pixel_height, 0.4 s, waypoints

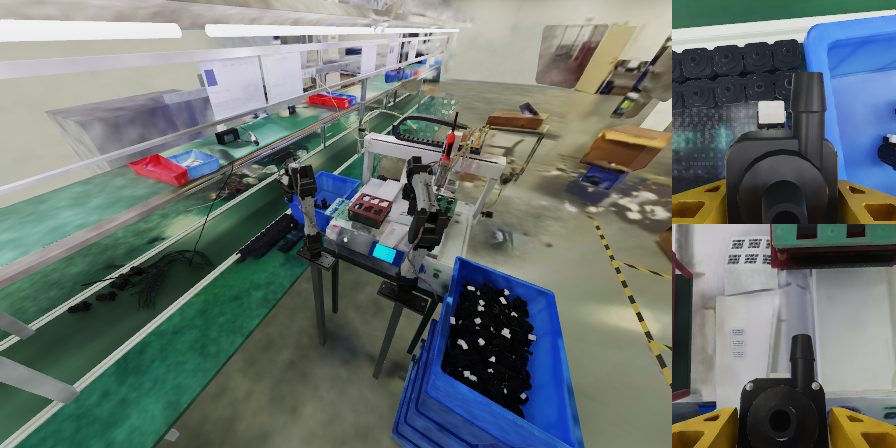R 364 608 893, 29 84 46, 85 -1 -52, 40. L -277 768 1191, -27 90 33, 60 -11 79, 40. Camera 1052, 0 64 77, 100 0 0

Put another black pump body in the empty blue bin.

R443218446481500505488 L298192271494491501488
